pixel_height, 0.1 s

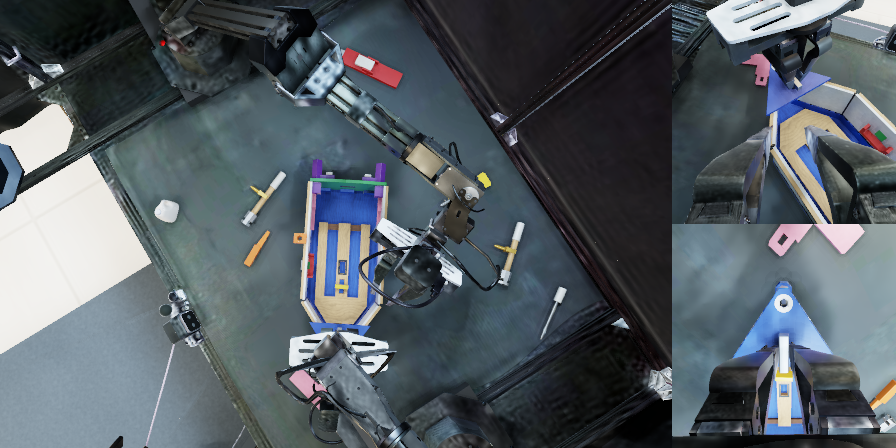R 3 757 -132, 0 100 0, -100 0 6, 8. L 77 695 -50, -51 52 -69, -81 -3 58, 24. Camera 863, 0 100 9, 100 0 0

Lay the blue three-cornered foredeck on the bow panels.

R340334107501500500492 L384294169500500500501
